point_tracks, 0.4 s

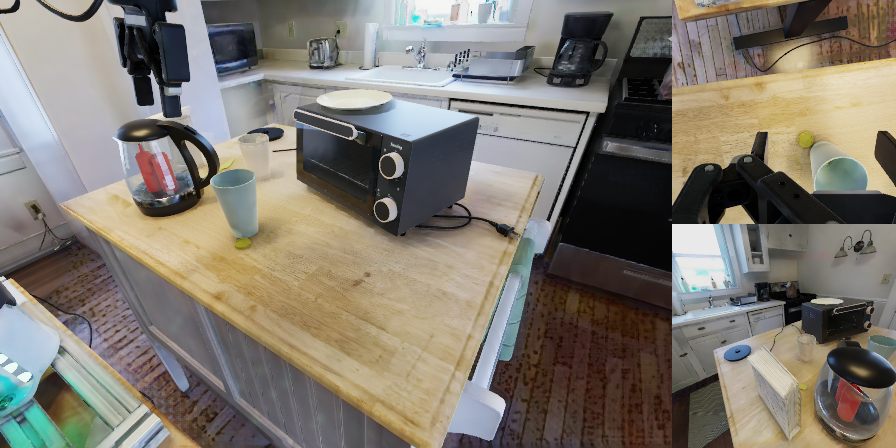R -238 -153 442, -10 88 47, -73 -39 56, 80. Camera 399, -4 -83 -55
0: (142.8, 2.5, 0.385)
1: (175.2, 117.3, 0.413)
2: (143.1, 102.7, 0.470)

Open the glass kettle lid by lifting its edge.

0: (135.3, 13.8, 0.433)
1: (168.9, 115.2, 0.463)
2: (152.7, 102.4, 0.531)
